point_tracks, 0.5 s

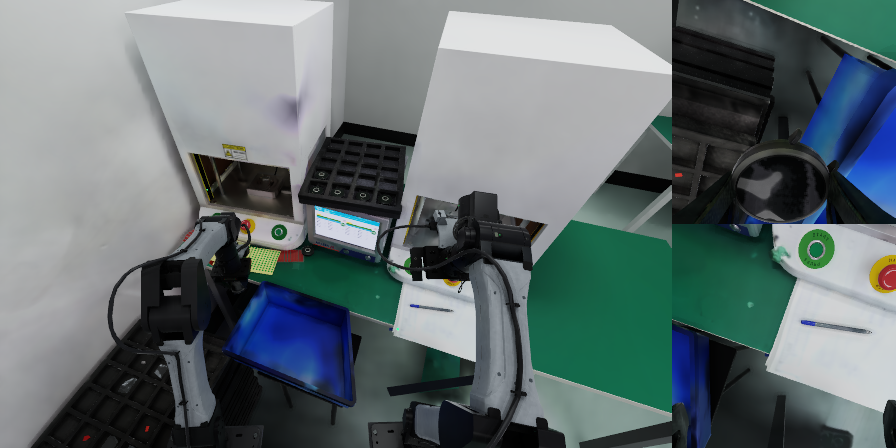R 221 101 637, -7 30 95, 100 2 6, 98. L -300 185 867, -2 73 68, 100 -2 5, 45. Camera 829, 3 -70 -71
0: (460.3, 259.3, 0.523)
1: (408.7, 268.8, 0.634)
2: (460.0, 269.0, 0.641)
10: (228.4, 259.1, 0.786)
11: (248.6, 284.3, 0.869)
12: (227.0, 285.0, 0.866)

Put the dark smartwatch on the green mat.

10: (289.6, 243.6, 0.815)
11: (301.4, 269.8, 0.897)
12: (284.6, 267.5, 0.902)
